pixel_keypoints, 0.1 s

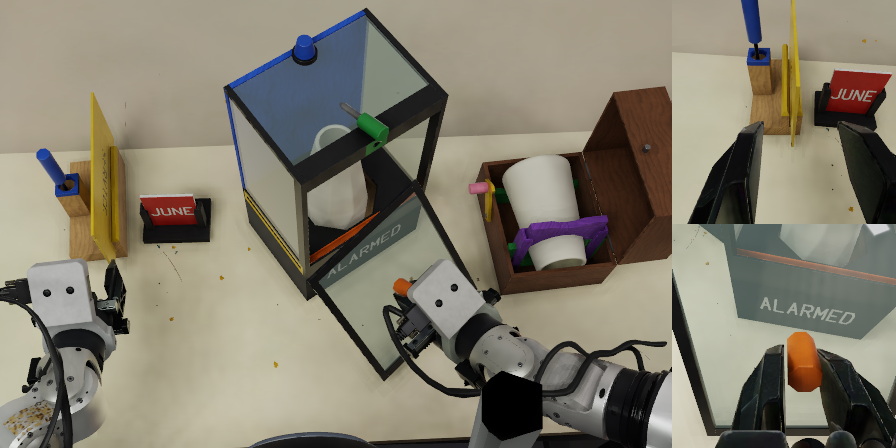R 76 70 814, -52 -34 78, 72 -67 19, 16. L -252 48 803, -13 -63 76, 99 -12 7, 40. Camera 875, 1 -44 -90

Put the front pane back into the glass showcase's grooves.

R649670501562573483576556480 L242703500287564500224575500
